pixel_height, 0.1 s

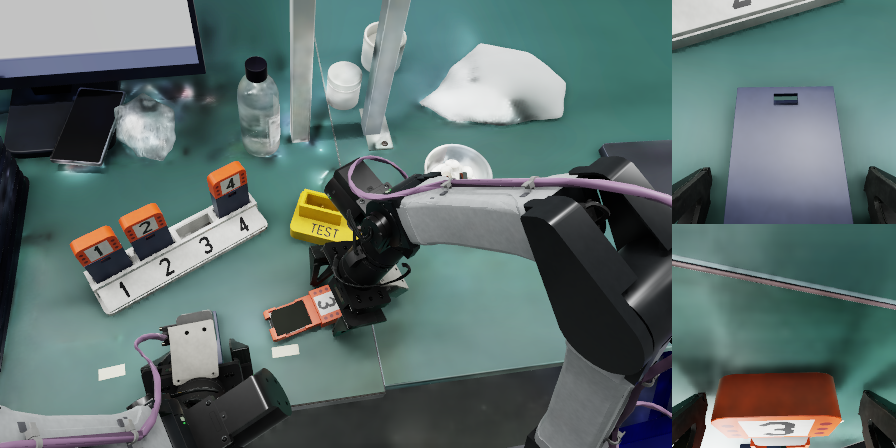R 45 692 275, -39 90 -18, 40 -1 -92, 78. L -127 694 200, -17 64 75, 97 -1 23, 78. Camera 707, 7 86 51, 100 -8 0

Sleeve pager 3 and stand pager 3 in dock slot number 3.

R328305016500500500496 L201354013500500500496
